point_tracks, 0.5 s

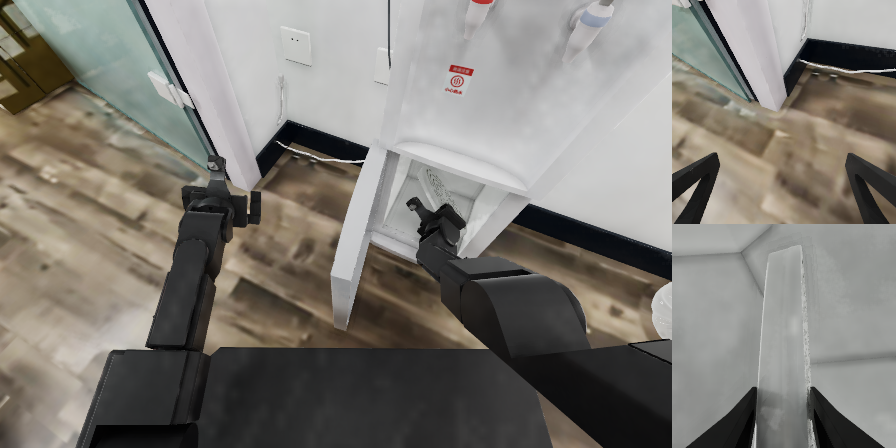R 290 -32 809, 36 -49 80, 56 -57 -60, 40. L -230 -64 648, -8 -43 90, 99 7 13, 99. Base. Camera 827, -1 -51 -86
0: (439.5, 234.8, 0.713)
1: (434.7, 218.5, 0.827)
2: (452.1, 205.3, 0.791)
10: (214.6, 217.5, 0.540)
11: (258.3, 197.0, 0.656)
12: (201.4, 192.4, 0.641)
base: (0.000, 0.000, 0.000)

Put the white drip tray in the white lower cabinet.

0: (437.7, 238.5, 0.726)
1: (434.1, 222.3, 0.839)
2: (449.2, 210.7, 0.808)
10: (215.6, 217.5, 0.540)
11: (259.2, 197.0, 0.655)
12: (202.3, 192.4, 0.640)
